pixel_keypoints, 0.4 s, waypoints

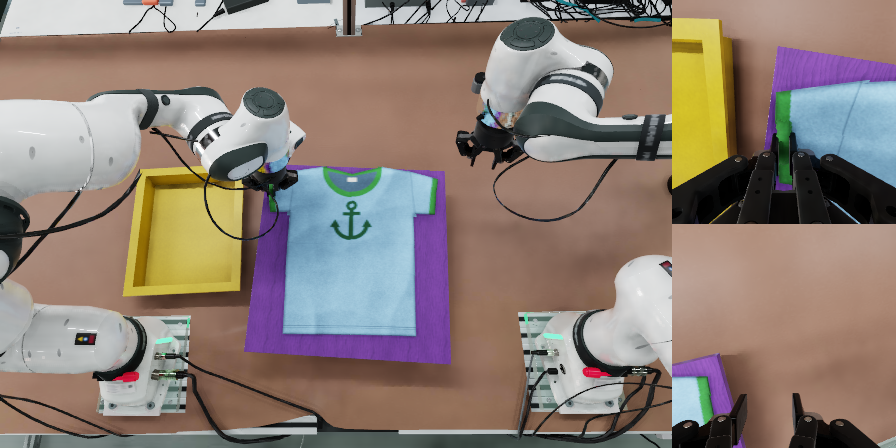R 332 -139 904, 16 36 92, 95 21 -25, 43. L -162 -82 1003, -11 34 93, 99 -5 14, 12. Camera 1043, -3 -32 -95

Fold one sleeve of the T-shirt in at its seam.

R657363500634405499659412501 L420419451437442459429443465
